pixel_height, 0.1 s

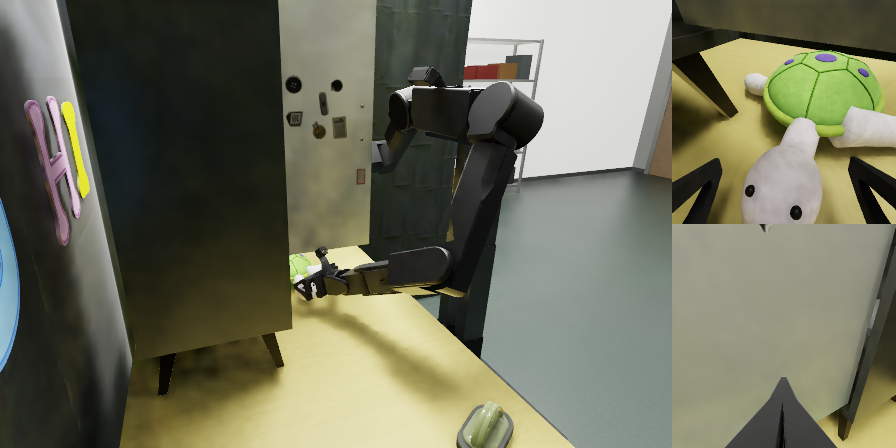R -68 309 1251, -14 0 -99, -99 1 14, 0. L -86 586 1098, -74 30 61, 64 -1 77, 95. Camera 651, 0 34 94, 100 0 0

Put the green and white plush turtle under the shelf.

R315181342 L306287041498499499501
